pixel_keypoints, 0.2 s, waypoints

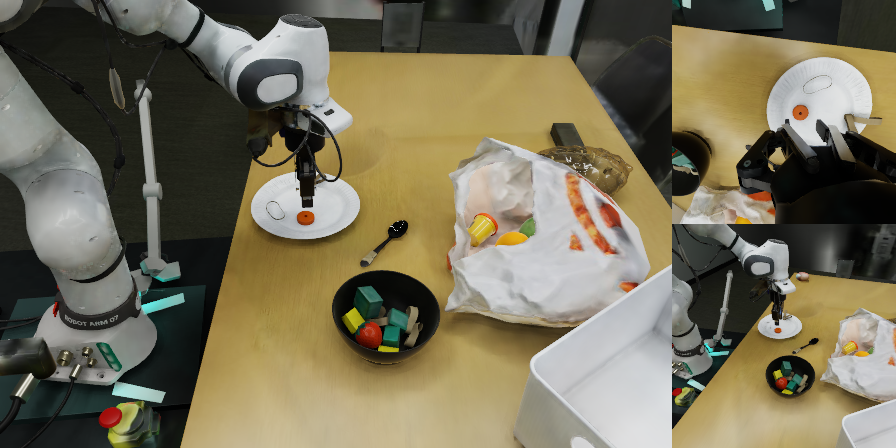R -57 -57 1117, 0 77 63, -8 -63 77, 51. Camera 752, 1 -76 -65

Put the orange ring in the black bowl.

R467379502470475501469439505
